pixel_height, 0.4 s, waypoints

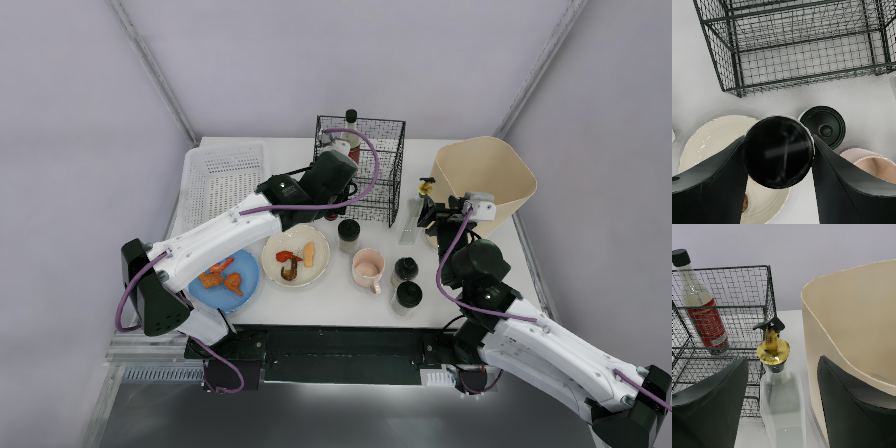R 224 540 387, 4 -14 99, 100 8 -3, 50. L -17 591 432, 18 61 77, 97 3 -26, 42. Camera 837, -1 86 51, 100 1 0

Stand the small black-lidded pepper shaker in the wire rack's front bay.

R432204258491495490500 L334170248505482496458
